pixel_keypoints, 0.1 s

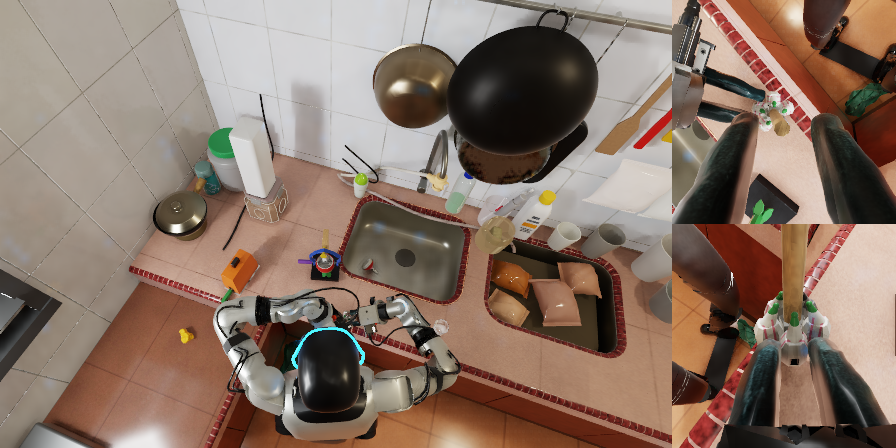R 58 291 1098, -77 30 55, -20 -95 24, 17. L -3 282 995, 40 52 76, -84 53 8, 32. Camera 1131, 2 -54 -84

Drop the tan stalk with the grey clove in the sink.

R551630499519645500517634497 L480626498491654500509637498
